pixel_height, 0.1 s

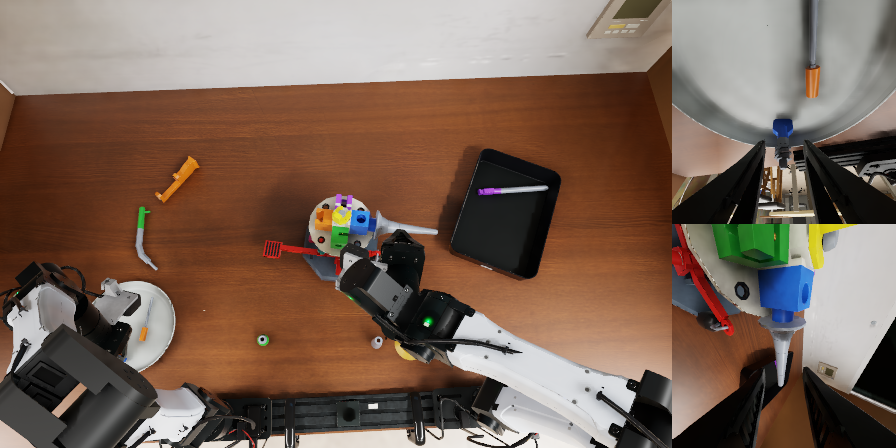R 112 723 248, 10 55 83, 4 -83 55, 39. L -419 851 75, -6 96 -26, 97 0 -23, 40. Camera 903, 0 93 37, 100 0 0

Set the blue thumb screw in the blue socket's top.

R399244180500500500501 L113355046500500500499
